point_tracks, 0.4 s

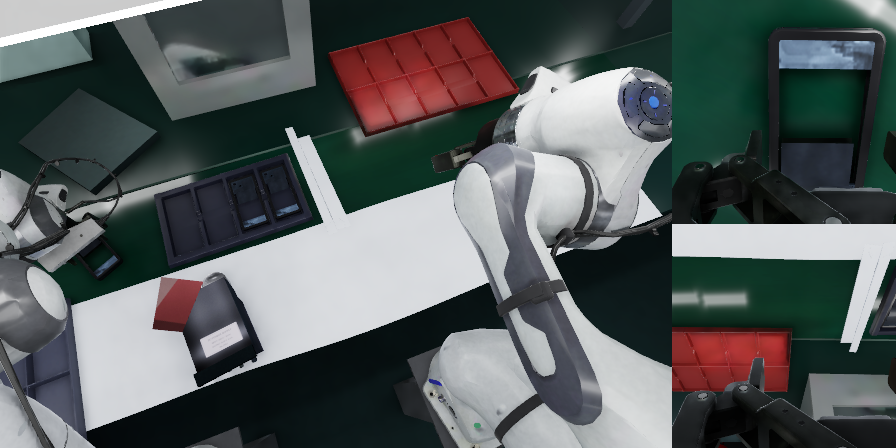R 219 -120 672, -17 -4 98, -94 32 -14, 88. L -643 69 995, 0 42 91, -67 68 -31, 88. Camera 957, 0 -41 -91
0: (499.7, 145.2, 0.554)
1: (486.6, 147.2, 0.680)
2: (432.0, 165.0, 0.664)
10: (60.4, 232.1, 0.886)
11: (72.4, 265.0, 0.978)
12: (108.1, 236.3, 1.012)

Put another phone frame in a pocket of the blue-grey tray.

0: (499.8, 145.2, 0.554)
1: (486.6, 147.2, 0.680)
2: (432.1, 165.1, 0.664)
10: (61.3, 231.7, 0.894)
11: (72.9, 264.2, 0.986)
12: (108.5, 235.6, 1.020)
